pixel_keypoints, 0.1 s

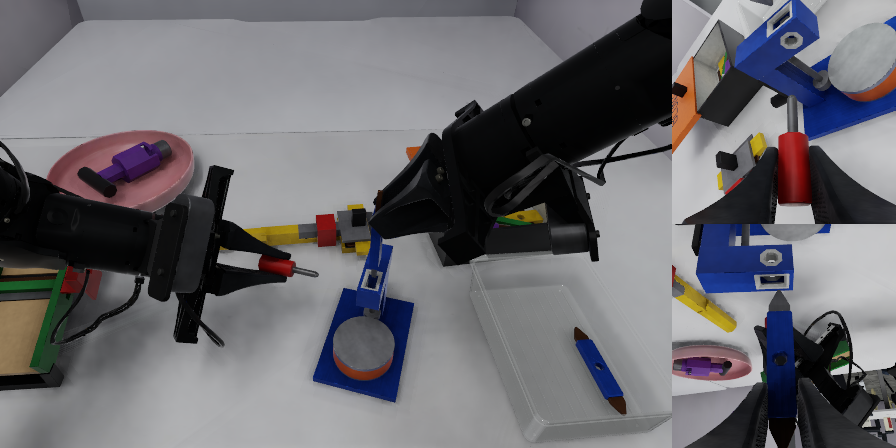R 44 -9 362, -69 41 60, -25 64 -73, 16. L -62 41 457, 87 19 46, -20 98 -3, 15. Camera 427, 0 -74 -67

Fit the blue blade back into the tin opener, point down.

R695382522557480505553504537 L313530500437576501440546499
